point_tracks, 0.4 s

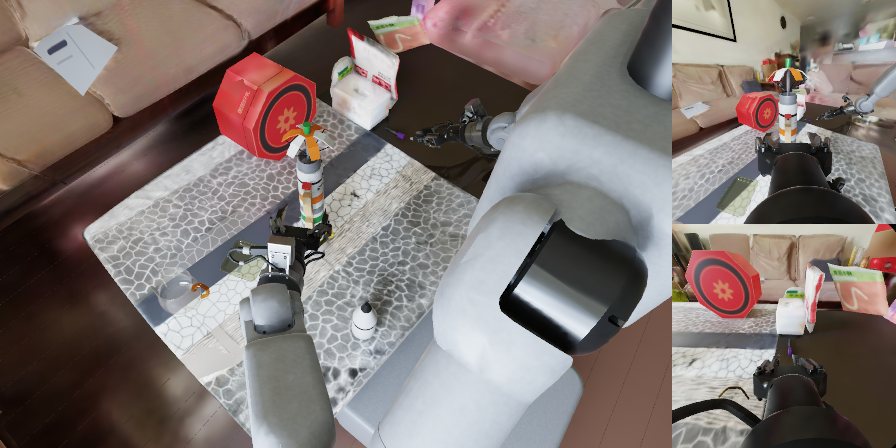R 247 -272 1344, -66 -11 74, 62 -64 46, 31. L -63 -31 914, 13 -59 80, 99 11 -8, 79. Camera 992, 0 -58 -82
0: (449.5, 133.8, 1.255)
1: (411.8, 140.2, 1.332)
2: (420.6, 131.1, 1.355)
10: (294.0, 244.9, 0.818)
11: (329.5, 211.8, 0.910)
12: (282.8, 206.5, 0.918)

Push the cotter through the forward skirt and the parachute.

0: (449.0, 134.5, 1.263)
1: (412.5, 140.2, 1.345)
2: (421.8, 131.7, 1.367)
10: (293.0, 243.8, 0.816)
11: (328.6, 210.3, 0.908)
12: (281.6, 204.8, 0.915)
